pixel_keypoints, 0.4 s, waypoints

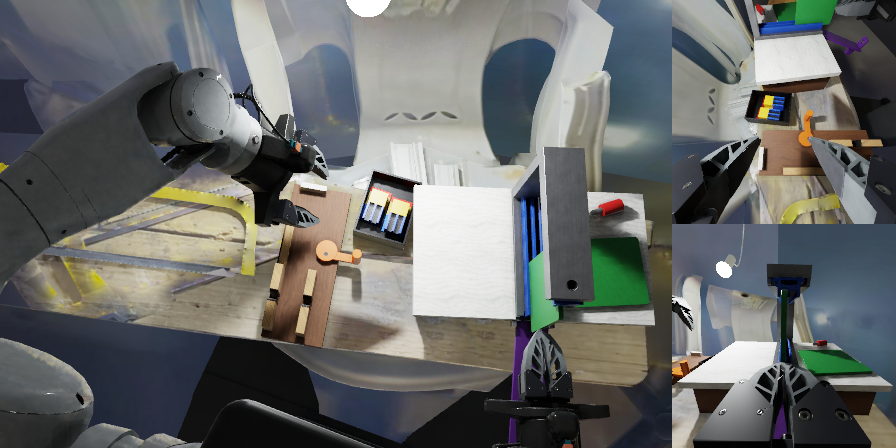R 264 150 869, 5 -93 36, 100 5 -1, 0. L -26 -38 917, 56 34 75, -19 94 -28, 60. Camera 992, 0 -29 -96

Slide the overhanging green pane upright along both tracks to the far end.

R706741520693603519708604519 L424404500475497501487421499
